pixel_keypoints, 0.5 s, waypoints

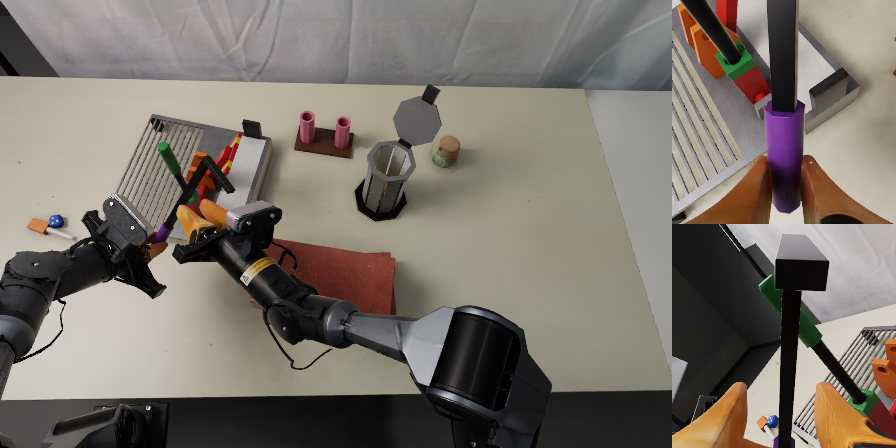R -210 -21 681, -71 -64 31, 54 -20 82, 40. L -297 31 746, 31 -19 93, 70 71 -9, 19. Camera 847, 5 -41 -91

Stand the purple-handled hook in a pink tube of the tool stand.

R398540522331470519365459523 L263556500325534501317521499
